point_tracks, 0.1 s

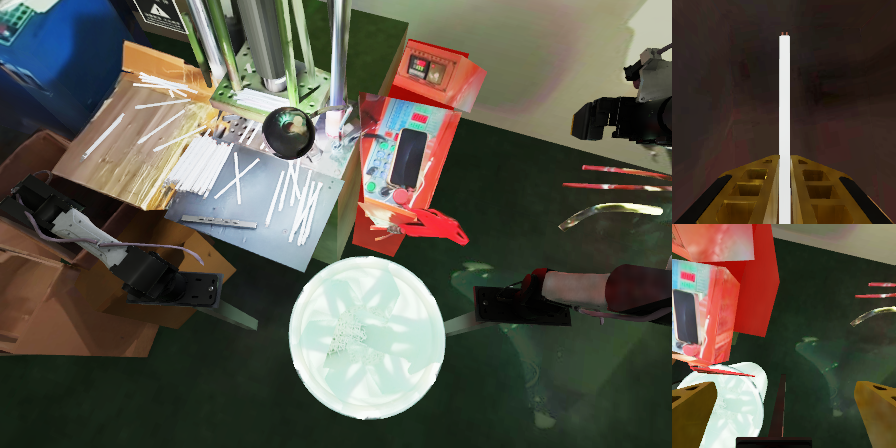R 485 -170 642, 1 -12 99, 100 6 -1, 94. L -877 -24 1204, -36 13 92, 50 -81 31, 6. Camera 838, 0 -36 -93
0: (670.0, 116.3, 0.523)
1: (576.9, 126.0, 0.643)
2: (641.3, 130.0, 0.642)
10: (60.3, 211.1, 1.094)
11: (75.3, 213.8, 1.208)
12: (69.7, 219.9, 1.200)

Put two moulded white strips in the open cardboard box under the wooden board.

0: (670.1, 116.3, 0.523)
1: (577.0, 125.9, 0.643)
2: (641.4, 129.9, 0.642)
10: (57.7, 209.6, 1.091)
11: (71.6, 212.6, 1.205)
12: (67.2, 217.4, 1.198)
